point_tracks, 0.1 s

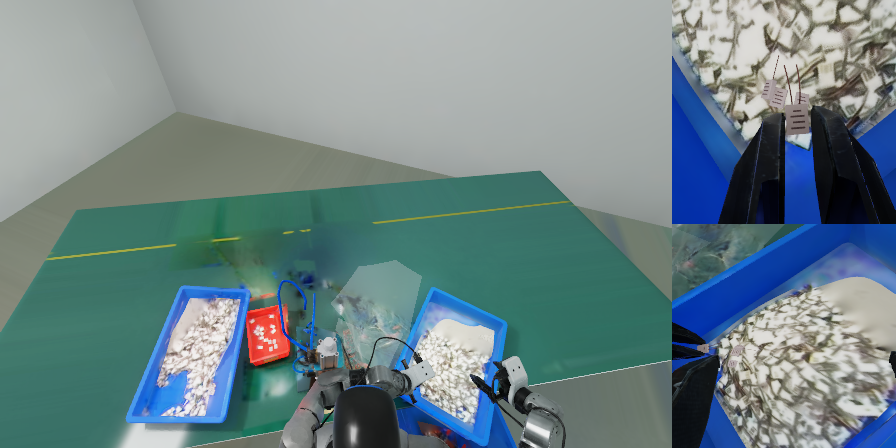R 419 412 823, -37 -14 92, 92 -21 34, 82. L 267 494 935, 64 27 72, 37 72 -59, 10. Camera 1094, 2 -67 -74
0: (525.8, 399.9, 0.713)
1: (470.8, 377.3, 0.806)
2: (497.9, 363.6, 0.840)
10: (401.5, 382.9, 0.848)
11: (421.8, 382.9, 0.927)
12: (416.7, 373.4, 0.944)

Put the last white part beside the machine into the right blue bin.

0: (525.7, 400.0, 0.713)
1: (470.7, 377.4, 0.806)
2: (497.8, 363.6, 0.840)
10: (404.4, 379.3, 0.855)
11: (423.5, 378.5, 0.935)
12: (420.3, 372.1, 0.947)
